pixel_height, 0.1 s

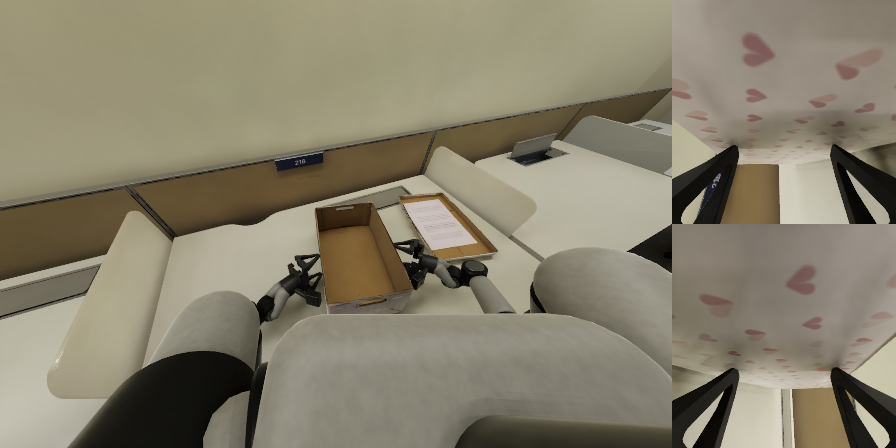R 203 555 382, -90 15 42, -6 -97 24, 85. L -62 557 338, 71 14 69, 4 97 -23, 84. Base. Camera 642, 0 72 69, 100 0 0

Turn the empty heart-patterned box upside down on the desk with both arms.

R390256087499499501501 L322265088500501500500 B500500500
